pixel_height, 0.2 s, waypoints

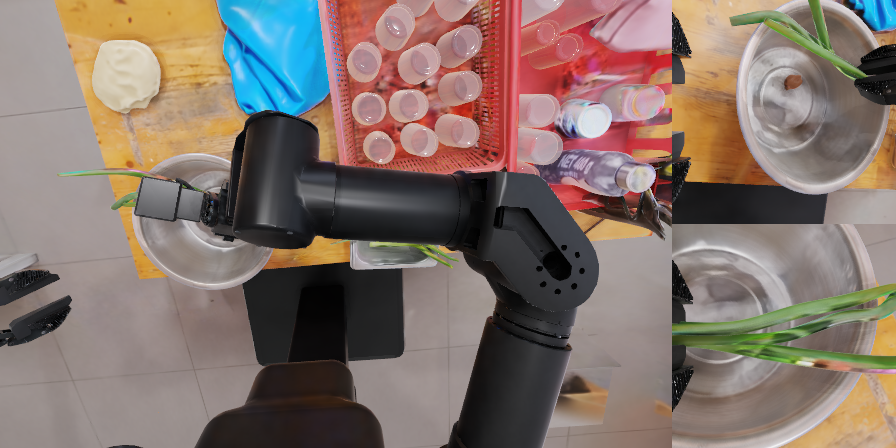R -209 614 -166, -43 89 -17, 21 28 94, 14. L -475 516 -290, 59 79 16, 26 0 -96, 32. Camera 738, -1 95 -31, 100 1 0

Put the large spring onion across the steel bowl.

R227204115500500500486 L056291223501500500501
